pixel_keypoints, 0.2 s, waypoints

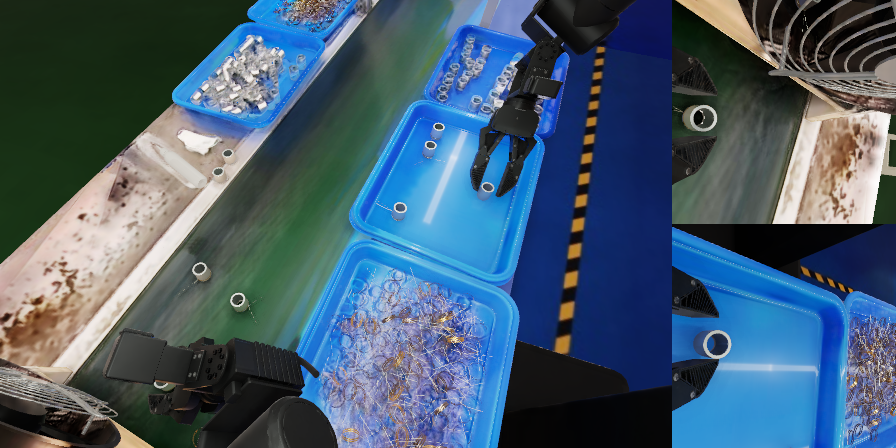R 299 -72 711, -24 94 25, -94 -29 17, 39. L -255 233 527, -71 31 63, 9 -85 52, 39. Camera 596, 0 -52 -85

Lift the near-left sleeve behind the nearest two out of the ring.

R670357500665454499632440501 L368726503334713490326751514
